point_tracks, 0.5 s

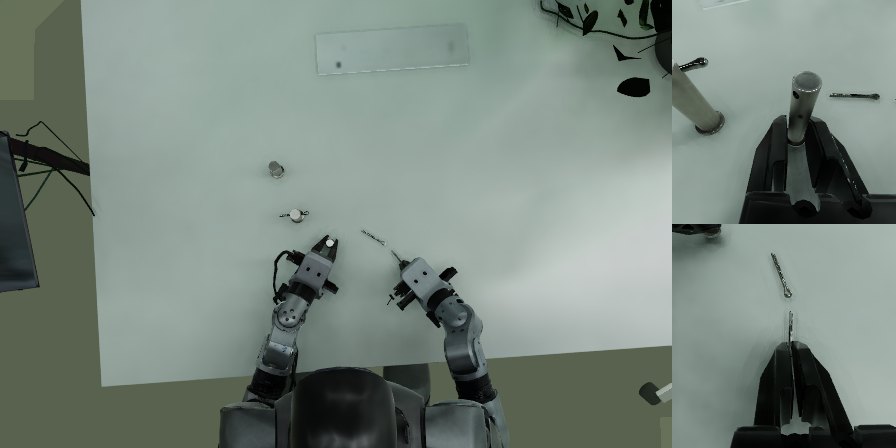R 130 80 1097, -47 -50 73, 75 -66 4, 2. L -10 35 1089, 44 -76 48, 87 49 -2, 13. Camera 1113, 0 -5 -100
0: (443.8, 304.6, 1.010)
1: (400.8, 270.2, 1.097)
2: (409.6, 262.5, 1.098)
10: (300.5, 295.6, 1.032)
11: (338.1, 246.9, 1.089)
12: (322.7, 238.4, 1.089)

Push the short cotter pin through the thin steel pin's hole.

0: (444.0, 298.5, 0.981)
1: (396.5, 266.8, 1.066)
2: (403.8, 258.7, 1.067)
10: (294.1, 292.1, 1.015)
11: (334.3, 244.6, 1.072)
12: (325.3, 238.4, 1.072)
